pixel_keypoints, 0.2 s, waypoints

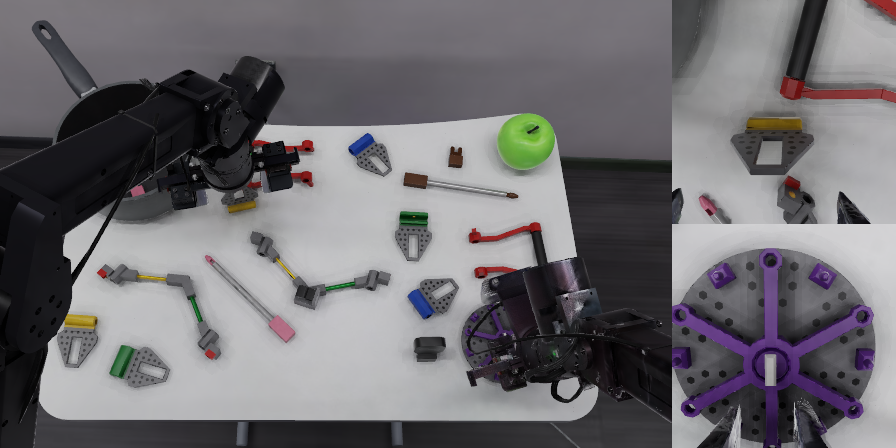R 226 169 816, -9 25 96, 95 -26 15, 27. L -134 -41 857, -6 27 96, 97 -21 12, 72. Camera 841, 2 -42 -91

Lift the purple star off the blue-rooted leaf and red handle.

R716694509663708509693694507 L390404500432443500367464500
